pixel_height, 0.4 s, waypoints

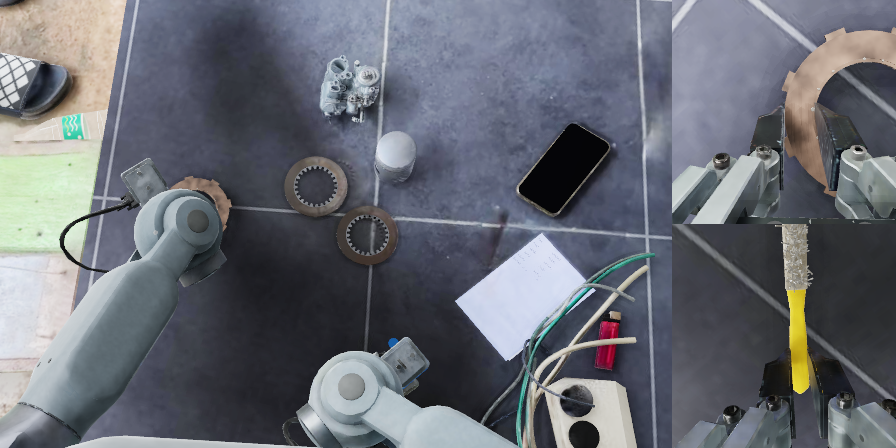R 27 1141 81, 2 100 0, 63 -1 -78, 11. L -246 1158 359, -24 92 32, 82 2 57, 18. Camera 1187, 0 96 30, 100 0 0

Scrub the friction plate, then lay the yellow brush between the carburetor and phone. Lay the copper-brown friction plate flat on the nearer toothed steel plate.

R354387056505465496489 L180212082504514505482
